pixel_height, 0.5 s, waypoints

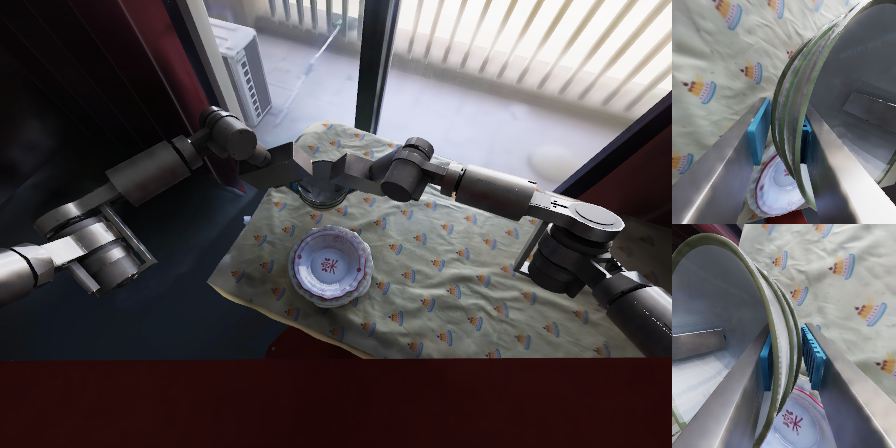R 25 631 438, -39 86 34, 91 41 -1, 20. L -82 630 435, 41 90 17, 91 -41 0, 20. Base. Head 0 62. Camera 749, 1 89 47, 100 -1 0

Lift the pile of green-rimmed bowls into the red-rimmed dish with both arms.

R349212155500499500480 L303213156500500499480 B500500500
